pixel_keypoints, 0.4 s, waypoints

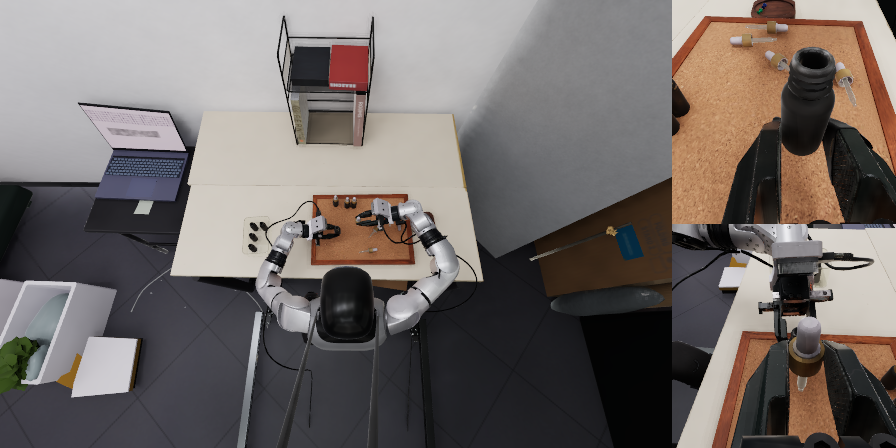R 77 -12 901, -92 18 34, -5 -94 35, 19. L 1 28 1006, 93 3 38, 11 93 -35, 22. Camera 1045, -1 -36 -93

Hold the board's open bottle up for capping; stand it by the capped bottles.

R553484497518499499518489492 L475503497507514495507507488
